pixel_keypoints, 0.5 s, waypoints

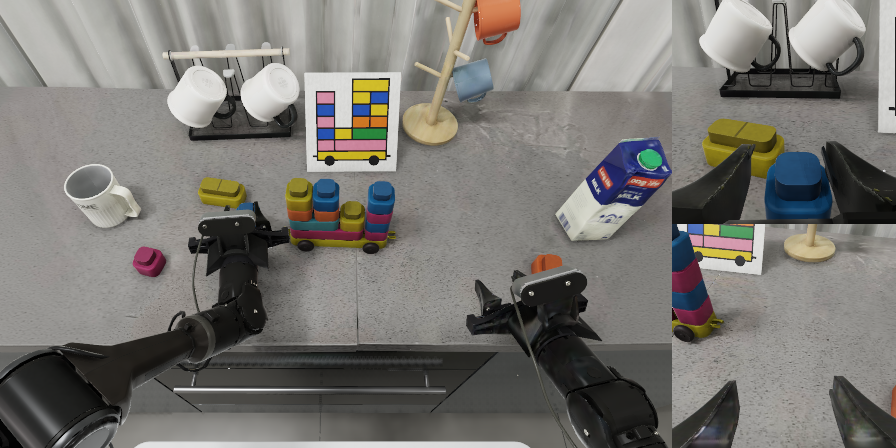R 243 87 618, -17 -49 85, 98 -17 10, 59. L -163 -21 743, -14 -72 68, 99 -12 8, 39. Camera 697, 1 -55 -84

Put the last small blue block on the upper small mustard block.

R715679501639598500692582501 L408556524425476520395480522
